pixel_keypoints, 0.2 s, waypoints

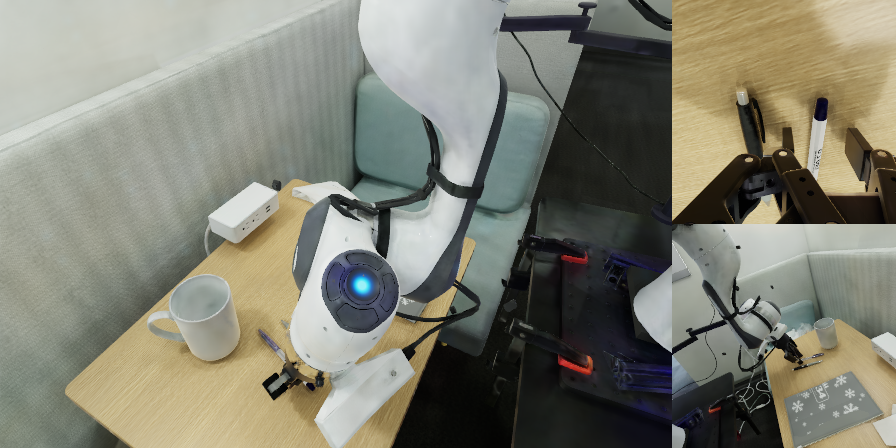R -58 232 622, -23 52 82, -74 46 -50, 43. Camera 604, 0 -74 -67

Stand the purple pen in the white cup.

R477695510480705510446746507
